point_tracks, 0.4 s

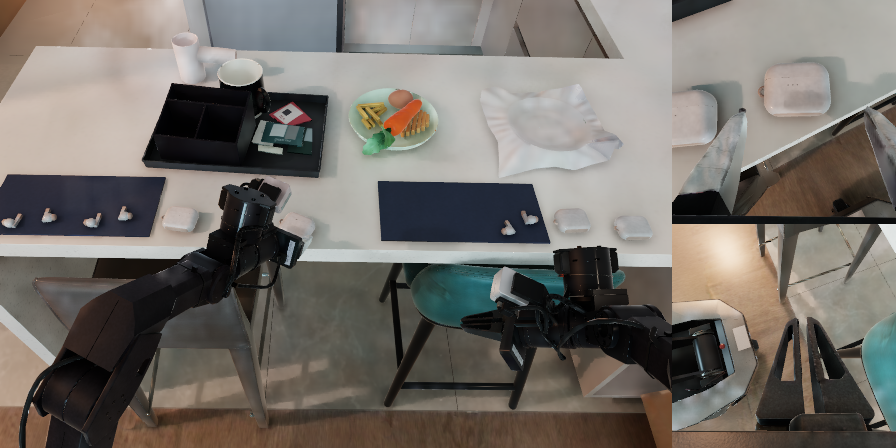R 198 150 751, -78 12 62, 35 -74 57, 8. L -87 9 872, 34 -23 91, 90 36 -24, 79. Camera 751, 2 -61 -79
0: (554.0, 325.9, 0.677)
1: (467.7, 333.3, 0.744)
2: (471.3, 317.3, 0.759)
10: (251.0, 249.0, 0.763)
11: (311.0, 240.0, 0.860)
12: (260.7, 219.2, 0.884)

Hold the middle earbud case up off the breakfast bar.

0: (553.9, 325.9, 0.677)
1: (467.6, 333.3, 0.744)
2: (471.3, 317.3, 0.759)
10: (256.0, 249.3, 0.786)
11: (315.0, 240.6, 0.882)
12: (265.4, 219.9, 0.908)
